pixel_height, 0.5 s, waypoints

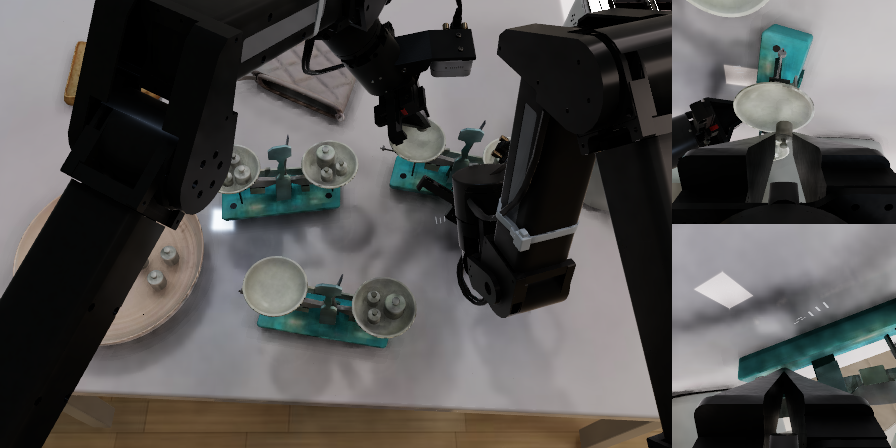R 193 680 408, 16 61 77, -86 -30 41, 0. L 108 581 457, 56 83 -3, -1 4 100, 14. Camera 711, 1 88 47, 100 -1 0

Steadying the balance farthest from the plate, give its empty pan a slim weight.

R479206020494499499500 L420124113502500499494
